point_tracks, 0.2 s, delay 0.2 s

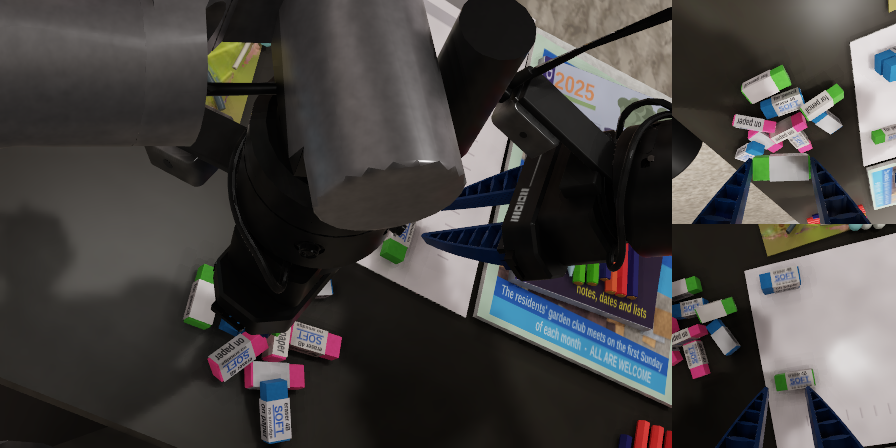R 84 -2 820, -78 11 62, 35 -74 57, 30. L -33 49 721, -20 41 89, 57 -69 44, 44. Camera 708, 49 -27 -83
0: (593.6, 202.2, 0.746)
1: (436.9, 246.7, 0.806)
2: (456.3, 197.4, 0.834)
10: (318.7, 225.1, 0.614)
11: (313.7, 264.5, 0.735)
12: (256.9, 333.3, 0.707)

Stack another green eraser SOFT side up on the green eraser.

0: (697.9, 199.6, 0.712)
1: (512.8, 190.1, 0.709)
2: (513.8, 181.9, 0.755)
10: (284.9, 130.3, 0.591)
11: (401.2, 168.9, 0.692)
12: (375.5, 246.1, 0.681)
